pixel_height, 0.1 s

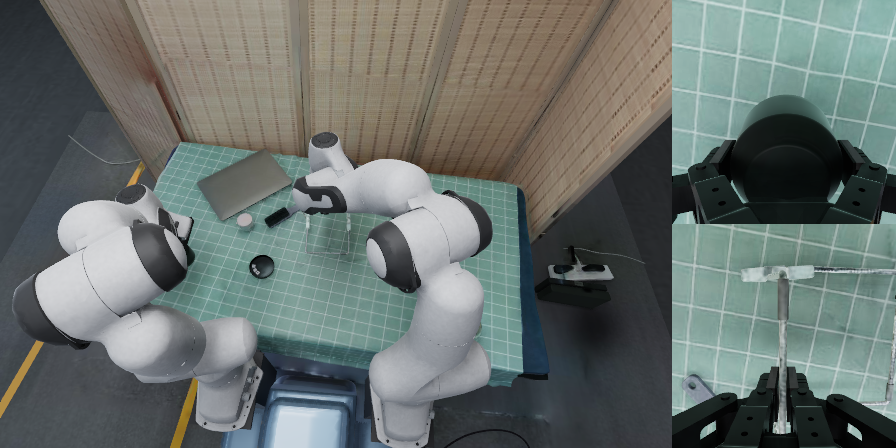R -12 1040 648, 1 100 -1, -4 -1 -100, 5. L -469 1063 495, 0 100 0, -7 0 -100, 67. Camera 1171, 2 87 49, 100 -2 0

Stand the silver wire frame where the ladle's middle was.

R326209132500500501495 L179253109500500500461
